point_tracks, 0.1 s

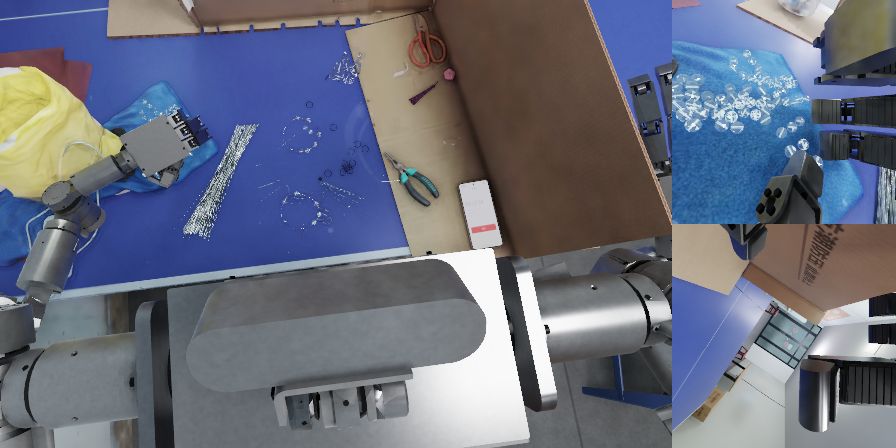R 470 -158 601, -12 -86 49, 3 49 87, 124, tips -60 -28 152, -103 -170 146, -79 -190 142, -5 -90 64. L -363 -198 932, -16 -13 98, 58 -81 -2, 8, tips -57 97 112, -56 113 112, -29 126 115, -11 105 32. Camera 910, 0 -17 -99
0: (679.0, 185.2, 0.542)
1: (669.2, 86.0, 0.538)
2: (609.1, 153.2, 0.663)
3: (-0.060, -0.028, 0.152)
4: (-0.103, -0.170, 0.146)
5: (-0.079, -0.190, 0.142)
6: (-0.005, -0.090, 0.064)
10: (173.7, 138.1, 0.815)
11: (189.7, 137.8, 0.932)
12: (183.2, 147.1, 0.932)
13: (-0.057, 0.097, 0.112)
14: (-0.056, 0.113, 0.112)
15: (-0.029, 0.126, 0.115)
16: (-0.011, 0.105, 0.032)

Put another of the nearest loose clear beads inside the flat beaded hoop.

0: (678.9, 185.2, 0.542)
1: (669.0, 86.0, 0.539)
2: (609.0, 153.3, 0.664)
4: (-0.103, -0.169, 0.146)
10: (169.0, 134.6, 0.796)
11: (186.0, 134.2, 0.913)
12: (179.6, 143.6, 0.914)
